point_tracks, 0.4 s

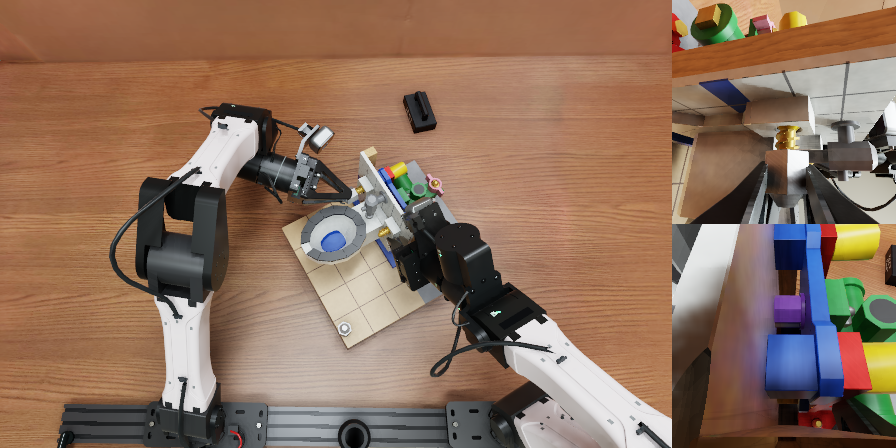R 117 19 801, -38 -42 82, 87 -45 17, 56. L 13 -49 802, 95 31 9, 14 -13 -98, 21. Camera 888, 0 -36 -93
0: (448.0, 272.1, 0.703)
1: (386.9, 246.3, 0.794)
2: (425.9, 225.2, 0.808)
10: (274.5, 171.4, 0.791)
11: (345.5, 191.9, 0.782)
12: (341.7, 196.6, 0.822)

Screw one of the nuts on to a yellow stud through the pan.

0: (448.0, 272.1, 0.703)
1: (388.6, 245.4, 0.795)
2: (424.3, 226.1, 0.807)
10: (275.6, 170.7, 0.791)
11: (345.6, 192.3, 0.792)
12: (343.8, 194.4, 0.812)
